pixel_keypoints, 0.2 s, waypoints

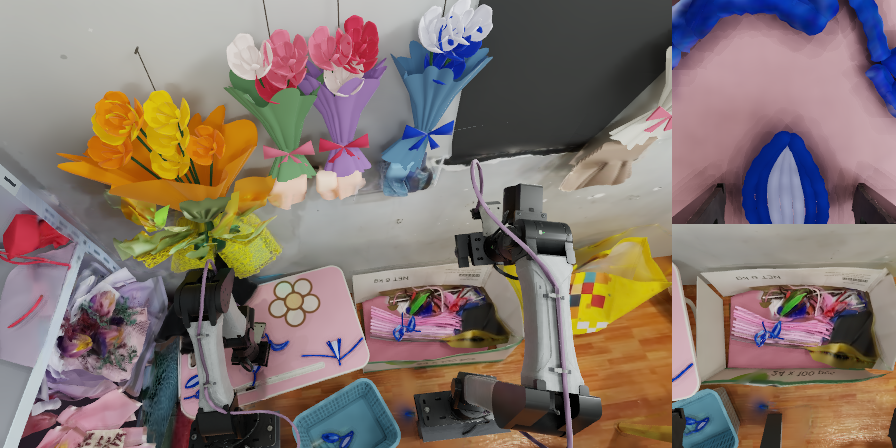R 319 60 781, -1 15 99, 100 -8 2, 90. L -256 431 1119, 3 57 82, 100 3 -5, 57. Camera 1455, -3 -57 -82

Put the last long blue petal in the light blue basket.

R668533500 L412688499433704498407702499
